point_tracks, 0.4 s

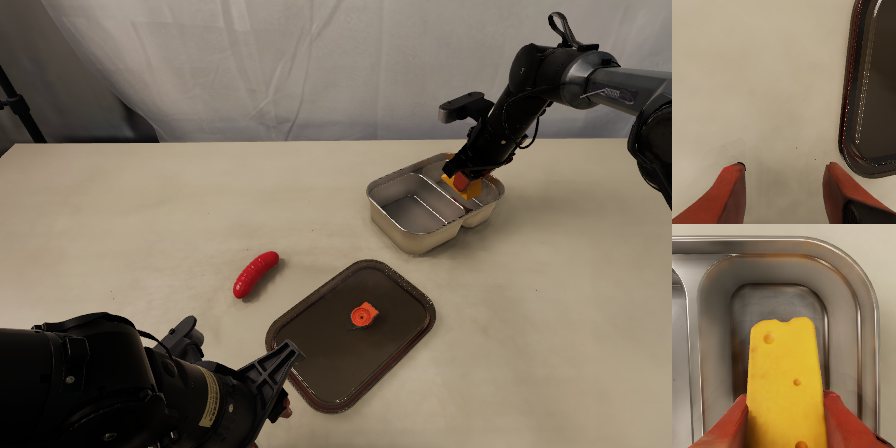R 230 -80 656, -12 50 86, 85 -39 35, 33. L -76 209 396, 27 53 80, 69 -69 22, 39. Camera 476, -1 -71 -71
0: (502.8, 128.5, 0.553)
1: (456.9, 183.3, 0.647)
2: (479.0, 172.8, 0.665)
10: (198.5, 407.9, 0.299)
11: (283.6, 401.1, 0.402)
12: (242.2, 446.4, 0.389)

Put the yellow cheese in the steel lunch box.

0: (496.0, 146.4, 0.575)
1: (454.4, 196.5, 0.669)
2: (471.4, 188.3, 0.684)
10: (198.7, 407.6, 0.299)
11: (283.4, 401.3, 0.402)
12: (242.8, 445.8, 0.389)
